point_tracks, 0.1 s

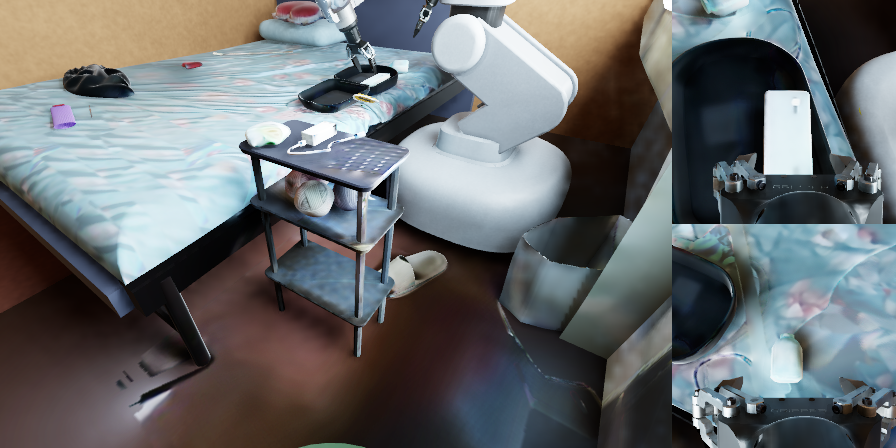R 328 -796 1445, -39 68 63, 20 -60 77, 103. L 120 -571 1281, 44 56 70, 62 38 -69, 82. Camera 407, -2 -79 -61
0: (429.5, 4.9, 1.369)
1: (413.3, 38.2, 1.397)
2: (414.1, 33.1, 1.492)
10: (355.1, 41.6, 1.197)
11: (377.5, 72.6, 1.246)
12: (358.9, 70.6, 1.316)

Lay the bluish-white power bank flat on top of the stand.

0: (429.5, 4.8, 1.369)
1: (413.3, 38.1, 1.397)
2: (414.1, 33.1, 1.492)
10: (356.0, 45.6, 1.208)
11: (377.1, 76.2, 1.261)
12: (360.2, 74.0, 1.325)
